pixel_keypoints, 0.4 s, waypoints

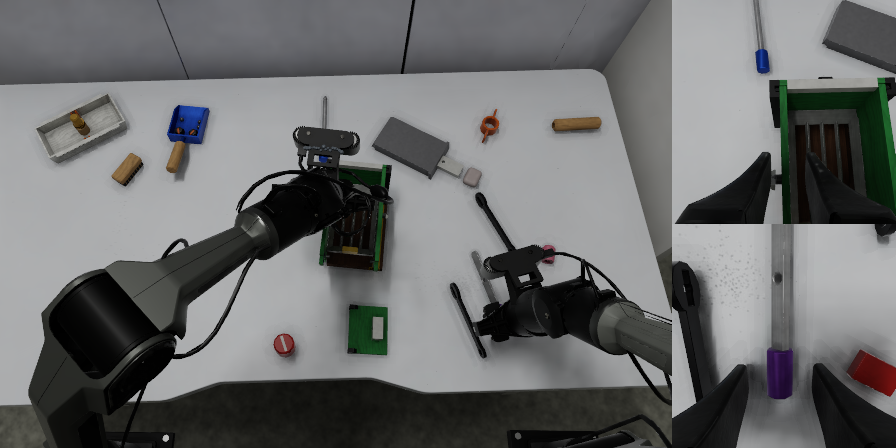R 261 143 843, -8 19 98, 96 -25 13, 43. L -10 -45 828, 10 -8 99, 99 12 -9, 24. Camera 853, -1 -40 -92

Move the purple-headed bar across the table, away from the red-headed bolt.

R699634507645645506685629506 L483459499509456499477451500
